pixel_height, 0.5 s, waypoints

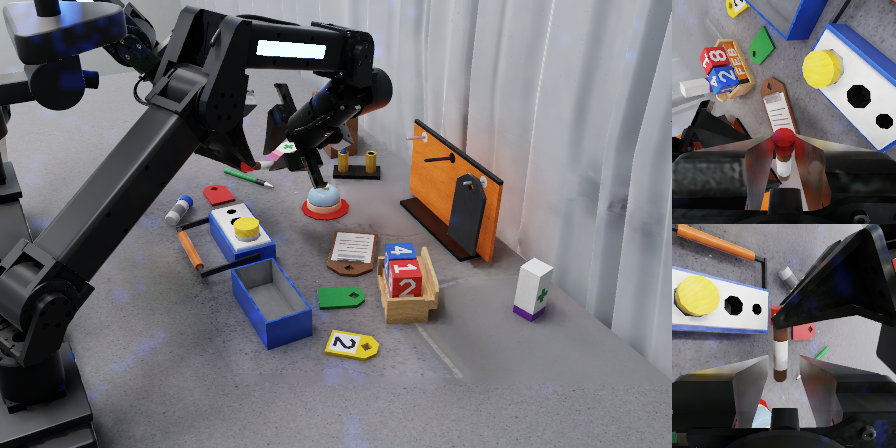R -99 465 944, -59 71 38, -35 -66 67, 27. L -138 464 925, 65 71 -28, -61 70 37, 16. Camera 611, 0 53 85, 100 0 0

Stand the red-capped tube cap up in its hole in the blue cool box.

R297188116481511478510 L239164143468494530486
